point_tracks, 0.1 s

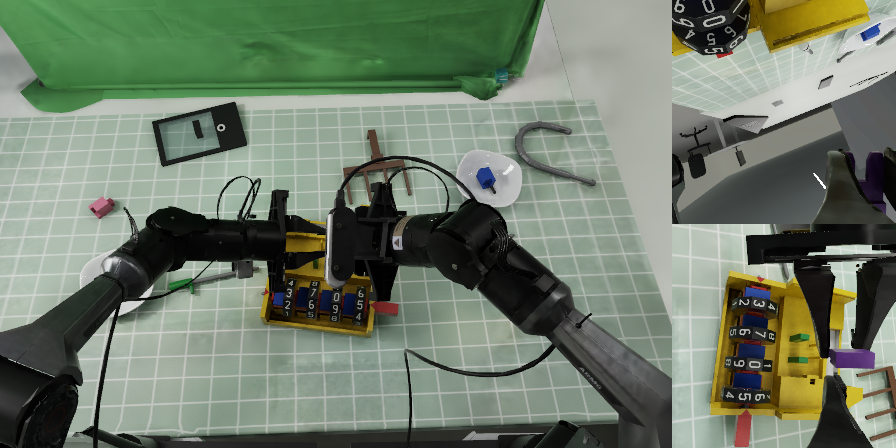R 20 25 664, -47 5 88, 2 -100 7, 40. L -20 28 733, 88 5 48, 2 -100 7, 25. Camera 860, 0 -44 -90
0: (403.4, 240.7, 0.558)
1: (350.3, 264.5, 0.662)
2: (351.3, 220.3, 0.666)
10: (244.9, 240.0, 0.675)
11: (322.7, 227.8, 0.734)
12: (322.1, 257.6, 0.731)

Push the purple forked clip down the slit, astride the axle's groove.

0: (399.5, 241.3, 0.568)
1: (346.5, 264.1, 0.671)
2: (347.7, 220.3, 0.674)
10: (245.0, 239.9, 0.675)
11: (322.6, 235.9, 0.733)
12: (322.3, 249.3, 0.732)
